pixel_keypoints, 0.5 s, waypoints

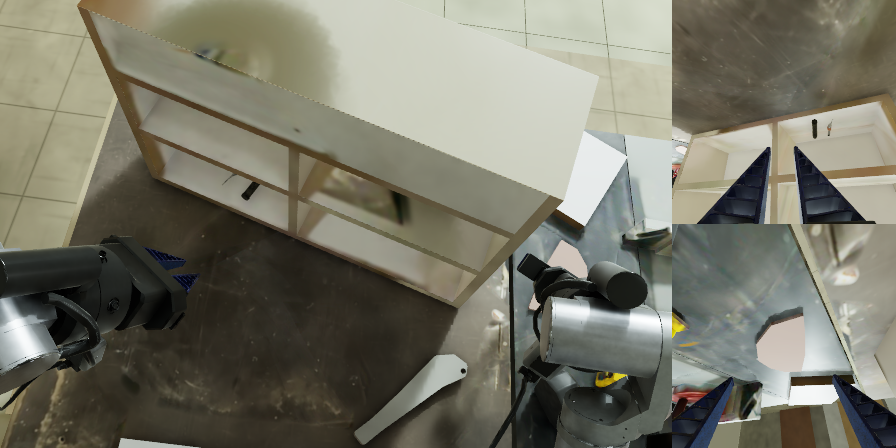R 336 96 829, 21 1 98, -81 -56 18, 99. L -187 59 711, 29 1 96, -74 -64 23, 25. Camera 829, 8 -41 -91

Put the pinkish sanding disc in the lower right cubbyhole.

R733621575751639565687574563 L290583500338551501364590499
